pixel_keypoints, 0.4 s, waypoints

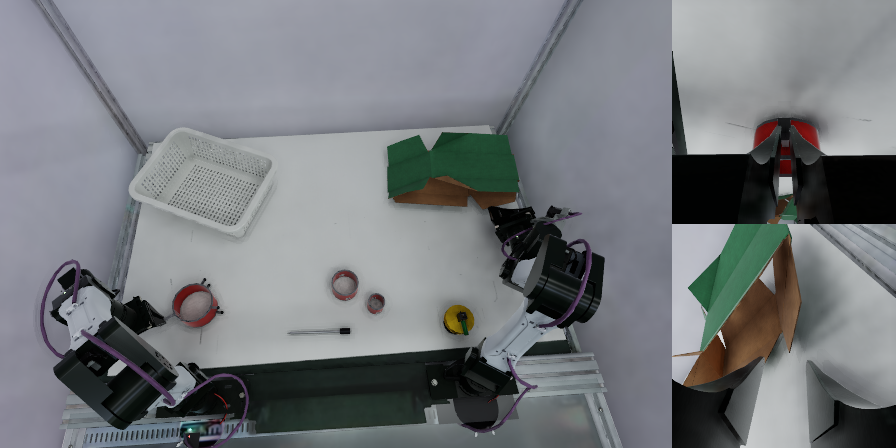R 444 -28 1042, 9 -72 69, 61 59 53, 45. L -427 236 909, 2 48 88, -53 -74 41, 12. Camera 959, 0 -48 -88

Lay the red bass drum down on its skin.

R670534500655473498666496502 L298627505318643502321655505
